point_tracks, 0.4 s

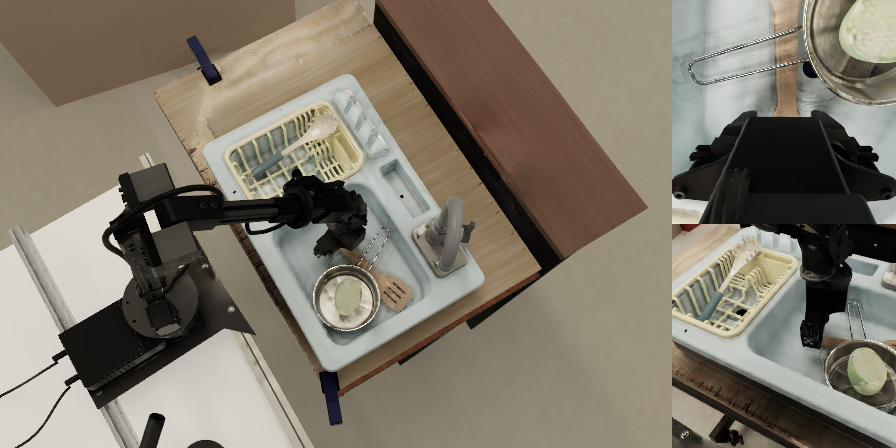R 6 20 1014, 1 28 96, -70 69 -19, 41. Camera 1031, 0 -30 -96
0: (339.5, 213.5, 0.899)
1: (354.3, 223.2, 1.020)
2: (325.9, 251.2, 1.008)

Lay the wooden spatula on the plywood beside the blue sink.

0: (338.7, 215.0, 0.913)
1: (352.4, 224.1, 1.034)
2: (324.7, 252.6, 1.021)
